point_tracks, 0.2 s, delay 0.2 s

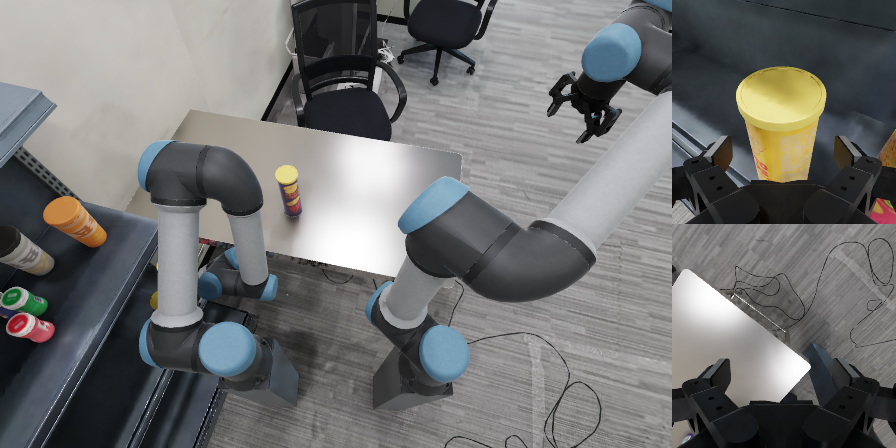R 522 -222 827, 0 49 87, 45 78 -44, 85. L -546 255 1232, -81 51 29, -35 -81 47, 85. Camera 1124, 0 -49 -87
0: (599.4, 82.4, 0.723)
1: (549.6, 111.6, 0.850)
2: (583.4, 142.0, 0.804)
10: (199.4, 283.0, 1.197)
11: (172.5, 285.6, 1.257)
12: (176.8, 313.8, 1.208)

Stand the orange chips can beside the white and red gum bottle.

10: (191.4, 289.1, 1.211)
11: (164.8, 291.4, 1.269)
12: (168.9, 319.6, 1.221)
